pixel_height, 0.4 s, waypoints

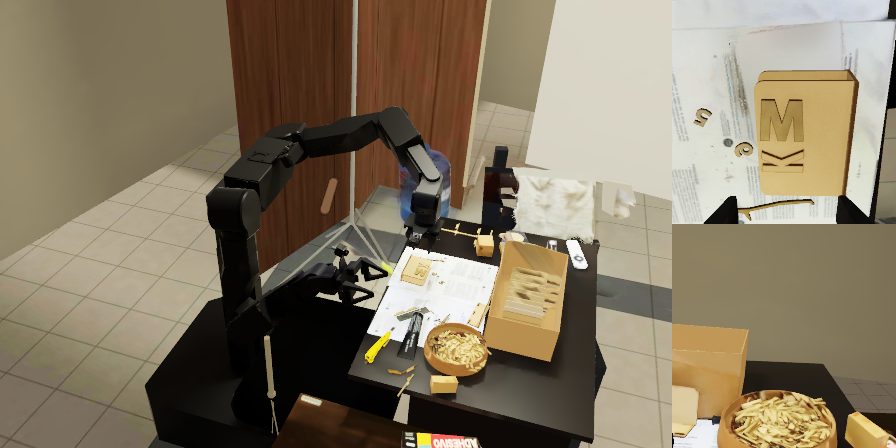R 106 1055 1269, 90 -20 -39, -42 -8 -91, 99. L 250 1102 1488, 0 100 1, -92 0 40, 42. Base. Camera 1220, 0 56 83, 100 0 0

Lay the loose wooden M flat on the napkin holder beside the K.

R377284165501500500500 L422247121500500501501 B500500500
